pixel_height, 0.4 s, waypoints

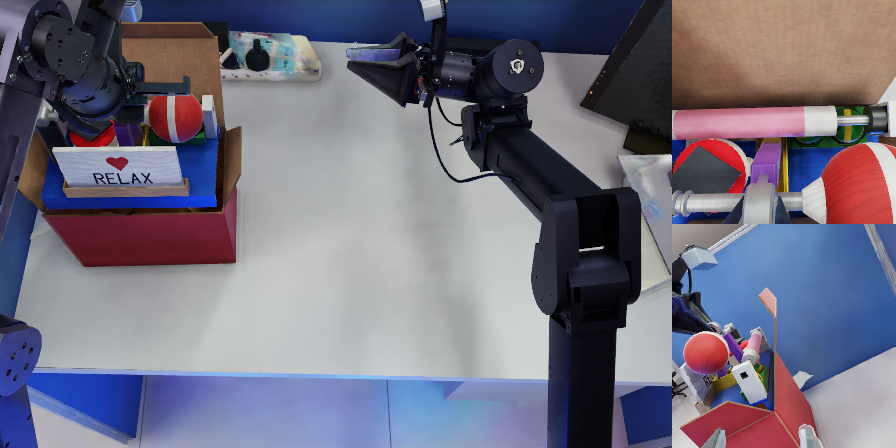R 60 623 517, -99 -12 5, -1 51 86, 36. L -204 582 411, -2 91 41, 100 1 4, 12. Camera 868, 5 90 43, 100 -5 0

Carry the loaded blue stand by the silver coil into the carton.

R357062245500500500501 L139164185511499501488
